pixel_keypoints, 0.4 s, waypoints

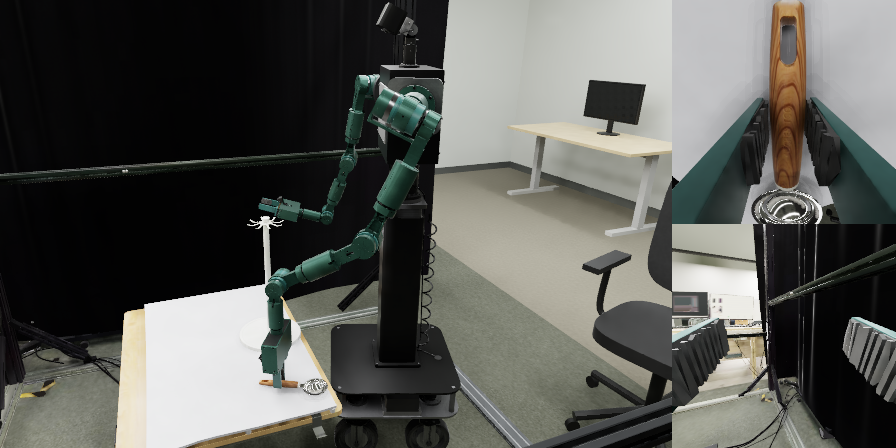R -329 -92 2269, -97 -23 -9, -1 -34 94, 80. L -167 459 1470, 0 94 34, 18 -33 93, 25. Base. Camera 957, 0 -94 -34

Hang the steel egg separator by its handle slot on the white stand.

R454479500426475500429465500 L473614509459656507456661523 B500500499
